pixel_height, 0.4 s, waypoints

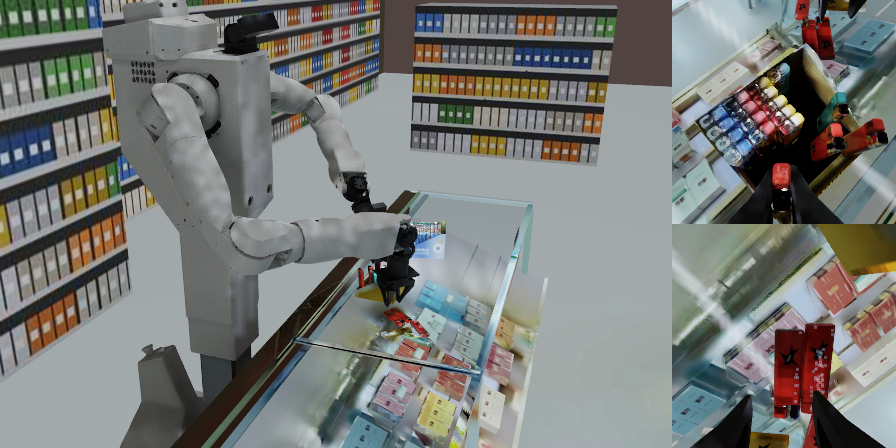R 153 831 1678, -8 99 14, 87 0 49, 37. L 124 772 1901, 31 68 -66, -90 0 -43, 10. Camera 891, 0 34 94, 100 0 0

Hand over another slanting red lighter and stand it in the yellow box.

R395303052499502499499 L378250114500500501490
